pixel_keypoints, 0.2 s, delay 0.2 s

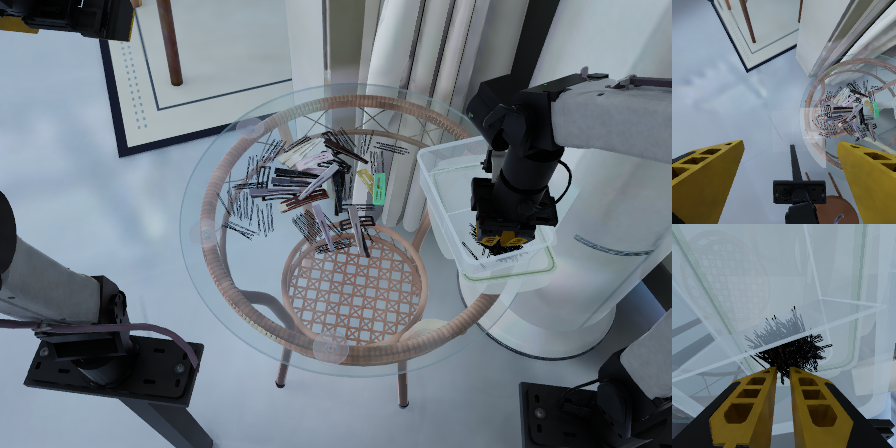R 225 18 763, 1 56 83, 100 7 -6, 11. L -288 -217 601, 8 10 99, 99 12 -9, 94. Camera 695, 0 -55 -84

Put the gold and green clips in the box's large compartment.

R693407448656492456677495457 L211135535299228531248224522
